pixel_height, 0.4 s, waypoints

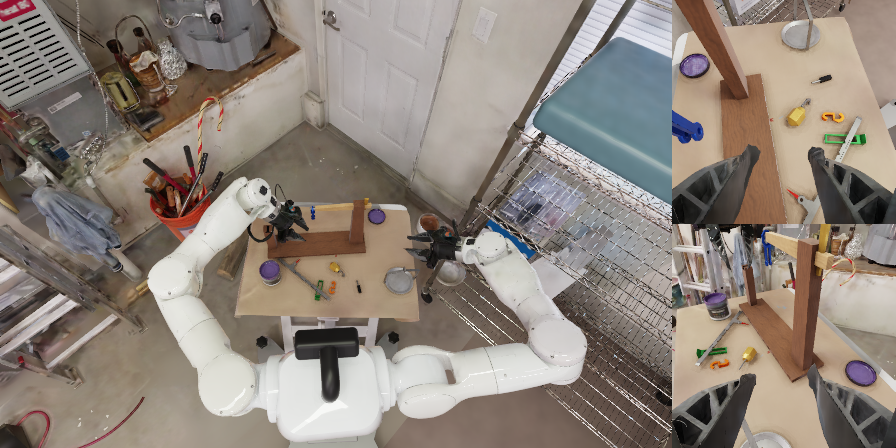R 255 1045 537, -77 52 36, 43 1 90, 39. L -90 1076 585, 56 83 -6, -13 2 -99, 43. Camera 1283, 2 86 50, 100 -2 0

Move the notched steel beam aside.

R410244237500500499501 L306263130508538539501
